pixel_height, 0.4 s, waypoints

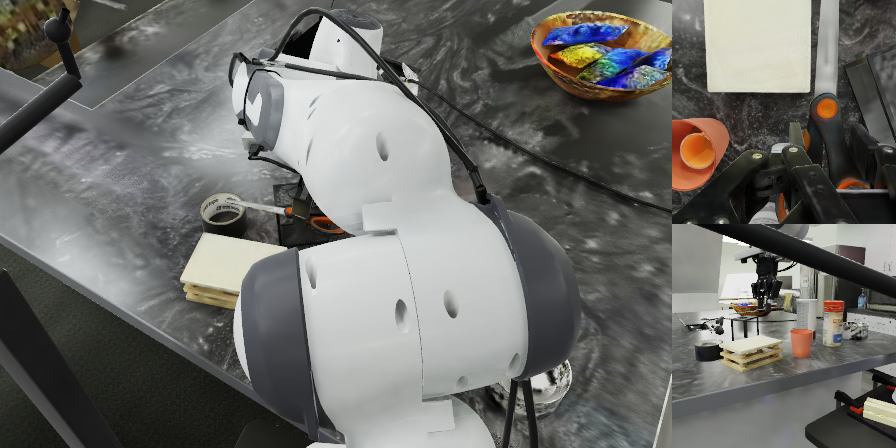R -49 705 671, -22 97 -4, 23 9 97, 37. Camera 856, 0 74 67, 100 -1 0

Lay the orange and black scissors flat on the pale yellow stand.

R231230137500500500463
